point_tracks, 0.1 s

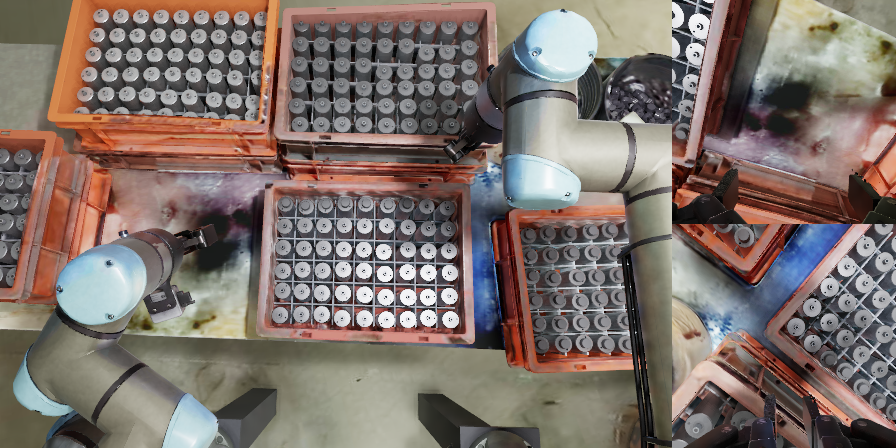R 216 -131 773, -4 17 99, -76 63 -13, 23. L -266 30 768, -9 -11 99, -95 30 -5, 88. Camera 1013, -2 -22 -97
0: (490.4, 118.5, 0.655)
1: (473.5, 138.6, 0.776)
2: (454.9, 154.3, 0.770)
10: (155.6, 254.3, 0.649)
11: (146.0, 251.5, 0.765)
12: (208.3, 231.9, 0.770)

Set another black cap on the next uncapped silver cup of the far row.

0: (529.4, 80.3, 0.662)
1: (502.0, 104.6, 0.783)
2: (489.9, 124.5, 0.776)
10: (155.6, 254.2, 0.649)
11: (146.1, 251.4, 0.765)
12: (208.1, 231.9, 0.770)
